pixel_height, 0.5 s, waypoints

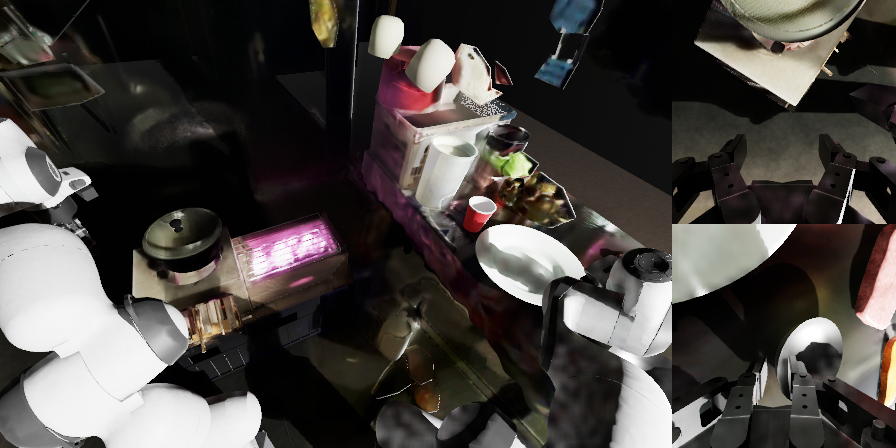R 712 665 362, 54 83 16, 79 -56 24, 20. L -623 604 509, 0 100 0, 84 0 -55, 64. Camera 1114, 2 71 71, 100 -3 0

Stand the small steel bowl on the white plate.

R622316452500500500501 L085245511500500500499
